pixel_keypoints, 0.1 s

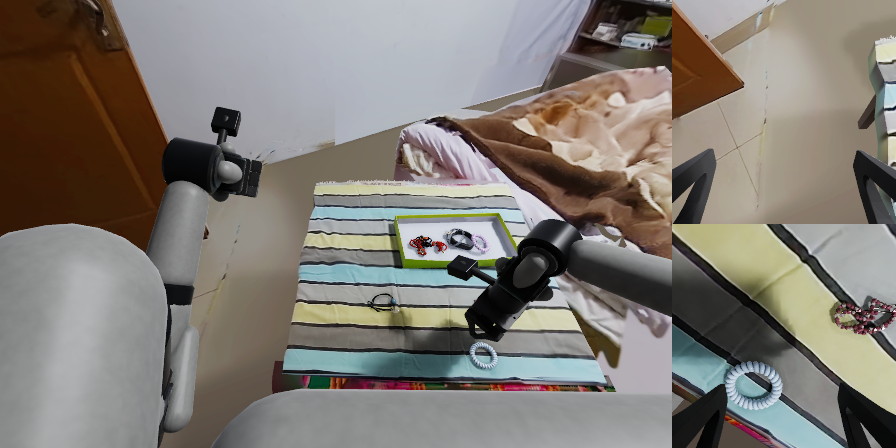R 291 191 647, -5 66 75, 74 -48 47, 70. L -215 -99 666, -12 -10 99, 98 17 14, 89. Base. Camera 659, 1 -69 -72

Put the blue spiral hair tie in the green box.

R677602491638673488663627494 L379421500421434500366418500 B500500500
